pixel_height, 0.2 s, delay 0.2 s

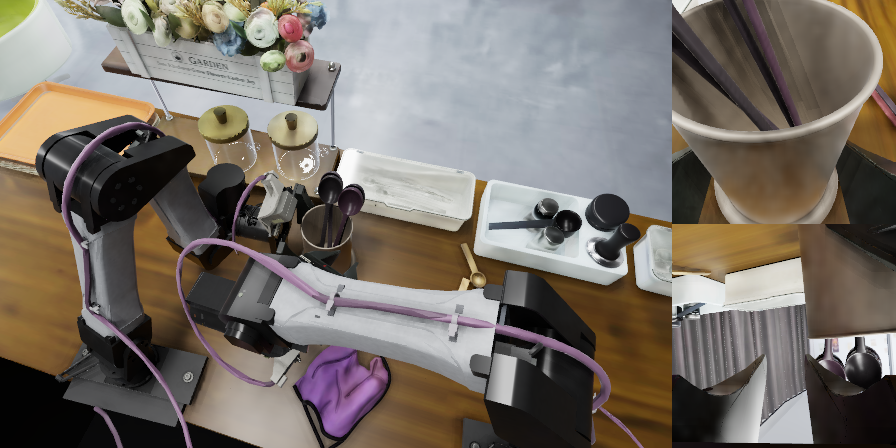R 10 548 261, 32 74 59, -82 -9 56, 28. L -17 642 339, 97 6 -22, -22 1 -98, 84. Camera 694, 0 85 52, 100 0 0

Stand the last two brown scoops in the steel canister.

R357273148480528536506 L326249050497500502482
